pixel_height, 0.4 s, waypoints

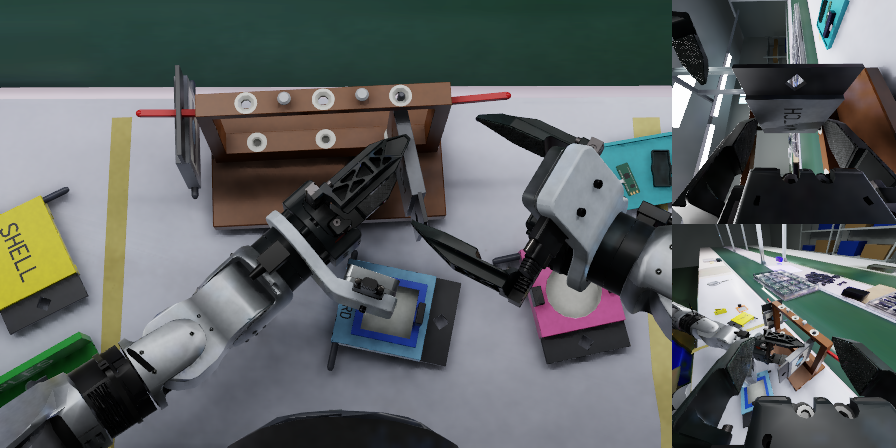R 77 654 179, -82 26 51, 53 0 85, 82. L 42 765 221, 74 0 67, -1 100 1, 72. Camera 847, -1 98 22, 100 1 0

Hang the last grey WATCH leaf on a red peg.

R458178192 L397158094501500500497
